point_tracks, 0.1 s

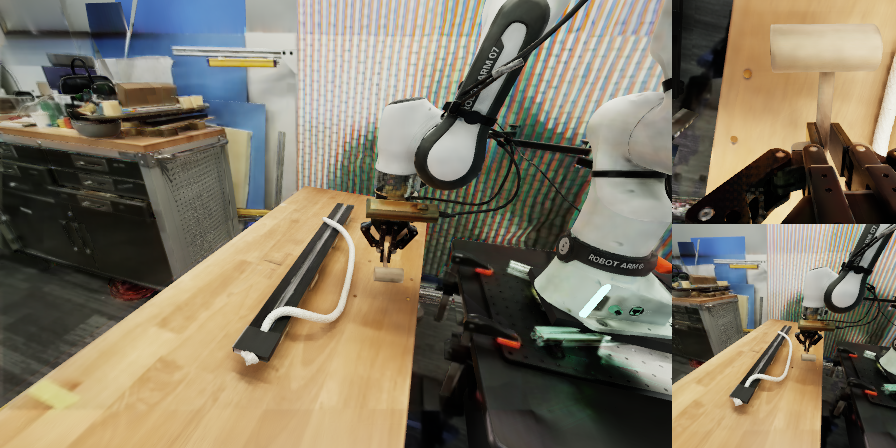R 119 79 655, -2 89 46, -99 -7 8, 9. Camera 432, 4 -88 -46
0: (390.7, 211.5, 0.600)
1: (391.2, 257.0, 0.654)
2: (379.0, 256.1, 0.656)

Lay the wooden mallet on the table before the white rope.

0: (397.3, 232.6, 0.618)
1: (394.0, 275.4, 0.671)
2: (386.0, 273.5, 0.676)
